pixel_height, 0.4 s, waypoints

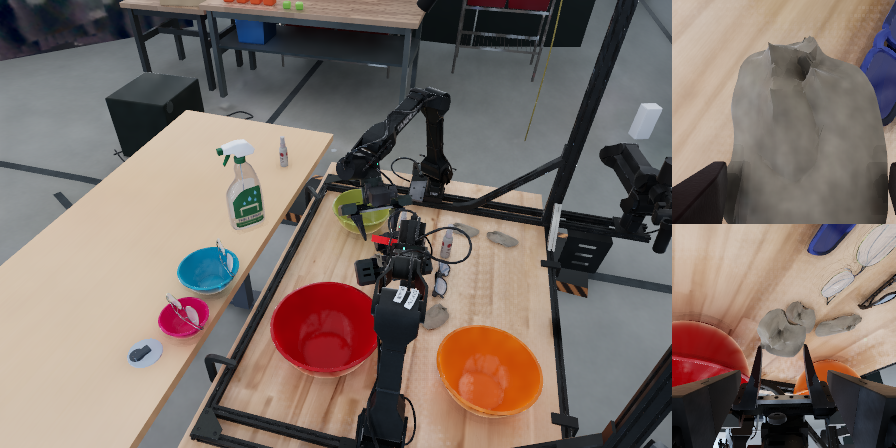R 112 808 937, 16 77 -61, 97 -1 23, 72. L 127 866 870, -18 70 69, 97 1 24, 54. Camera 981, 0 64 77, 100 0 0

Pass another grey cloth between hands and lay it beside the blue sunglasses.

R348226163505539501501 L386268115500500500493
